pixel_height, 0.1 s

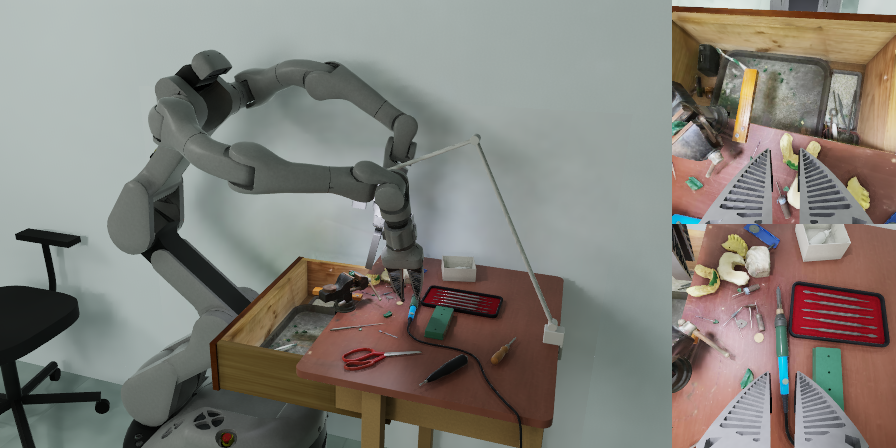R 192 751 1525, 19 94 28, 95 -10 -29, 32. L 99 750 1731, -23 97 -12, 14 15 98, 35. Camera 822, 0 34 94, 100 0 0

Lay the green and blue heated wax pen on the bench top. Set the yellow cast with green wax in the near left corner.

R410295069499499500501 L370263069502501500501
